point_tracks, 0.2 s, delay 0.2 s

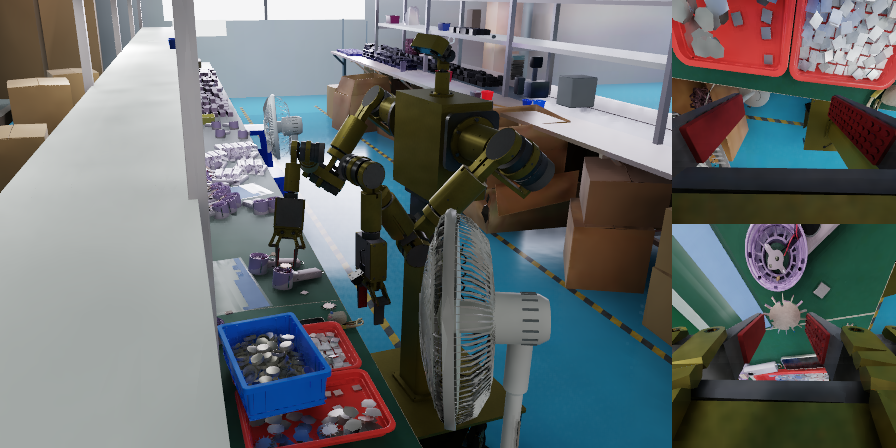R -155 120 1956, -8 100 4, 100 8 3, 45. L 82 219 1511, 1 95 33, -36 -30 88, 83. Camera 891, 0 -94 -34
0: (288.8, 224.0, 1.951)
1: (275.3, 261.9, 1.955)
2: (296.5, 263.5, 1.957)
10: (370.6, 269.4, 1.472)
11: (361.7, 306.7, 1.556)
12: (379.3, 325.2, 1.465)

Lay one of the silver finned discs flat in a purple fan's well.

0: (287.9, 217.8, 1.964)
1: (274.7, 255.4, 1.967)
2: (294.6, 257.0, 1.969)
10: (370.0, 268.9, 1.470)
11: (361.1, 306.4, 1.554)
12: (378.8, 324.8, 1.463)
